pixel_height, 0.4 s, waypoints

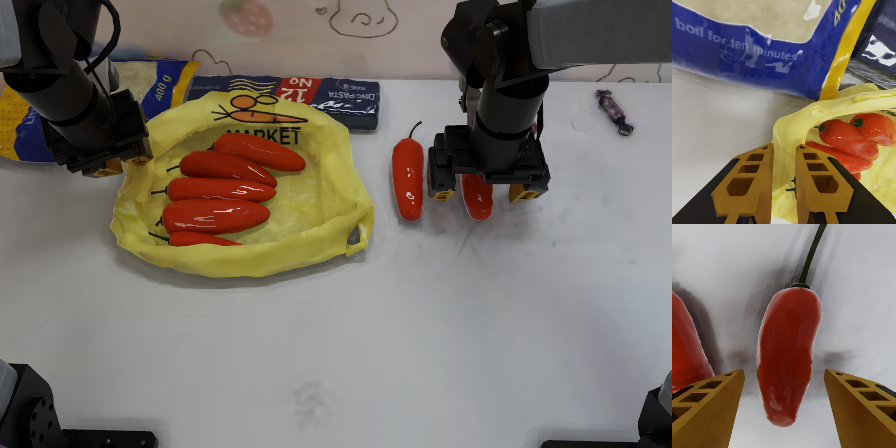R 171 548 399, 2 100 3, 100 -2 -2, 74. L -251 508 419, 6 97 24, 94 -13 32, 16. Camera 570, -1 84 54, 100 1 0

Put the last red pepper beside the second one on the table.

R486161107491482504518 L127160062500500500493
